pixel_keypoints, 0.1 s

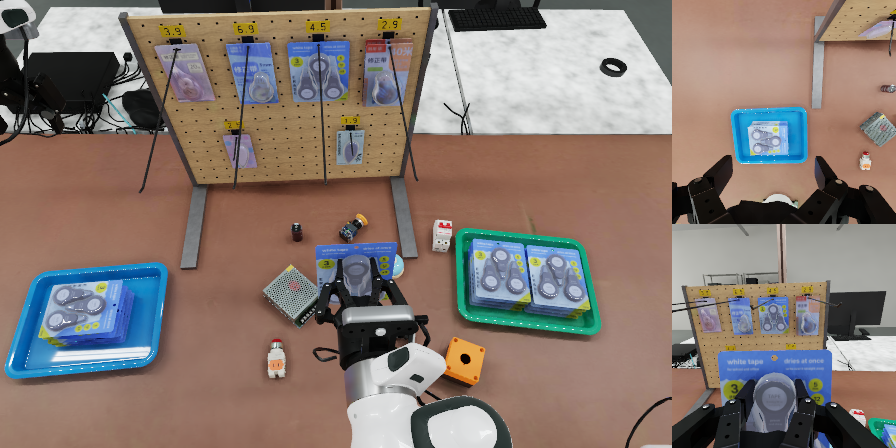R 33 69 689, -6 -73 69, 100 -5 4, 47. L -516 -158 735, -3 59 81, 100 -2 5, 89. Camera 1010, 0 -55 -84

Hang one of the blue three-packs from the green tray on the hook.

R515642493500544495517543493
